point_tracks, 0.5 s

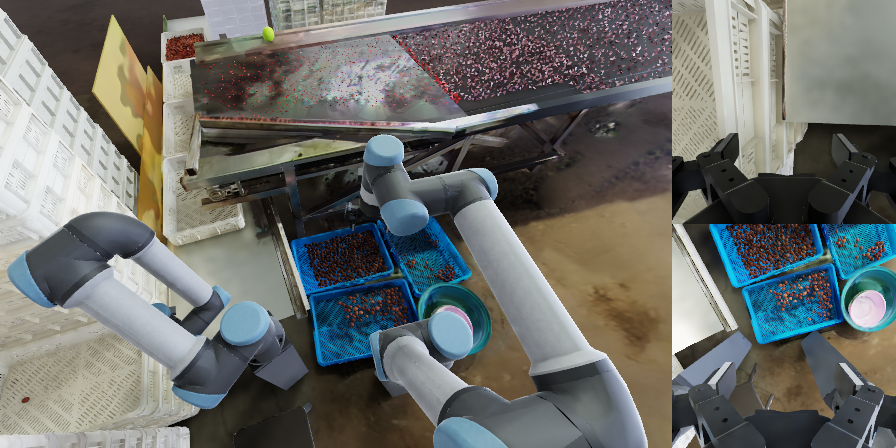R 95 11 794, 0 54 84, 100 7 -5, 85. L -641 453 1066, -32 62 72, 89 -6 45, 85. Camera 1292, 0 -56 -83
0: (374.6, 202.2, 0.693)
1: (351.2, 226.7, 0.797)
2: (388.7, 229.3, 0.792)
10: (162.0, 333.4, 0.980)
11: (181.6, 340.8, 1.089)
12: (149.3, 347.7, 1.042)

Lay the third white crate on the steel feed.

0: (374.6, 202.2, 0.693)
1: (351.2, 226.8, 0.797)
2: (388.7, 229.3, 0.792)
10: (151.0, 337.2, 0.974)
11: (173.8, 343.6, 1.084)
12: (141.3, 351.1, 1.041)
